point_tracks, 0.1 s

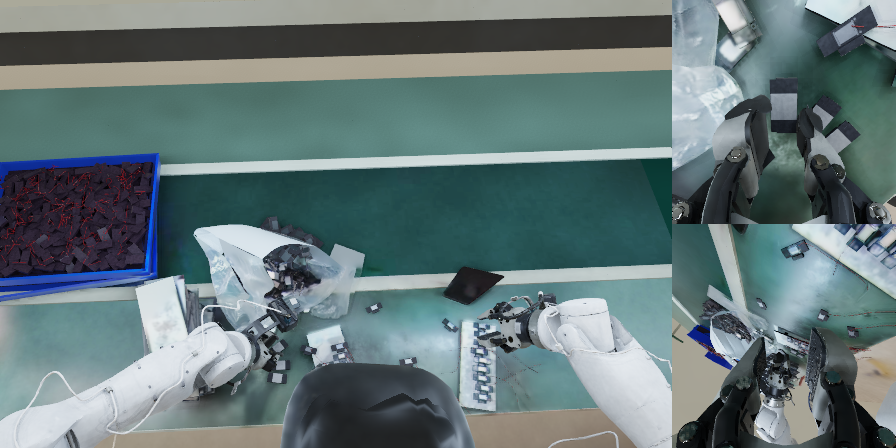R 313 217 1122, -47 14 87, 17 98 -6, 34. L -142 287 1201, 35 19 92, 63 68 -37, 19. Camera 1224, 1 -48 -88
0: (528.4, 328.4, 1.017)
1: (481.4, 313.8, 1.123)
2: (486.2, 339.0, 1.120)
10: (246.9, 352.3, 1.091)
11: (278.4, 357.1, 1.194)
12: (268.4, 343.7, 1.208)

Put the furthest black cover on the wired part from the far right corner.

0: (528.4, 328.5, 1.017)
1: (481.4, 314.0, 1.123)
2: (486.2, 339.0, 1.120)
10: (248.4, 348.2, 1.074)
11: (278.0, 349.5, 1.181)
12: (272.7, 342.6, 1.188)
